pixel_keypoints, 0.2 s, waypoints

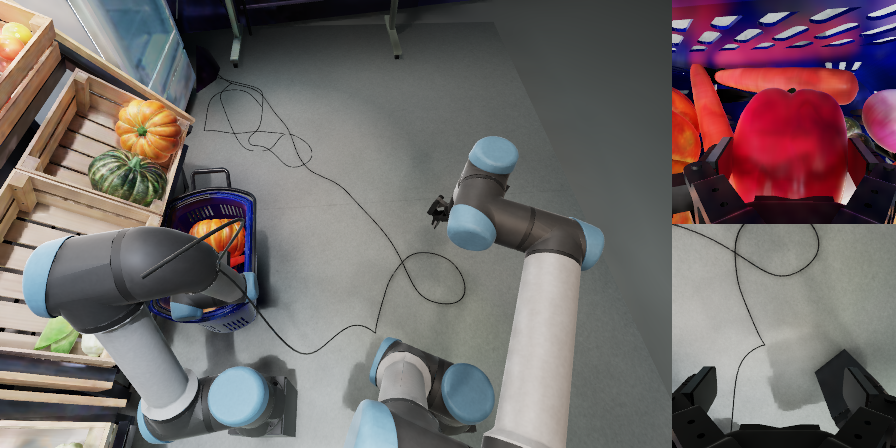R 282 27 846, 3 51 86, 75 55 -35, 85. L -377 184 1178, 13 34 93, 10 93 -35, 74. Camera 1362, -2 -54 -84

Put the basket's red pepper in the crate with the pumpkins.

R630477500 L373570499389593505389569494
